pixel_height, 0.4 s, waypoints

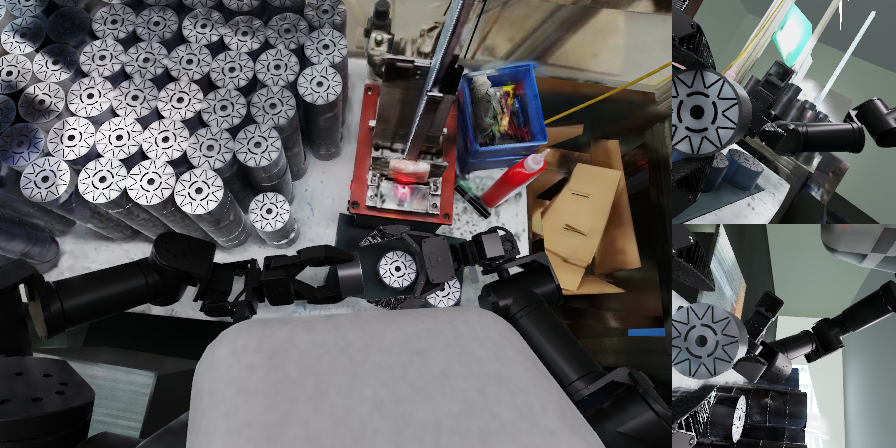R 39 724 110, -98 -5 -17, -17 -7 98, 92. L 35 736 113, 99 -8 9, 11 85 -51, 76. Camera 849, 0 96 27, 100 0 0

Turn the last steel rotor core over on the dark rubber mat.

R368276119499500497501 L353268104492496525481
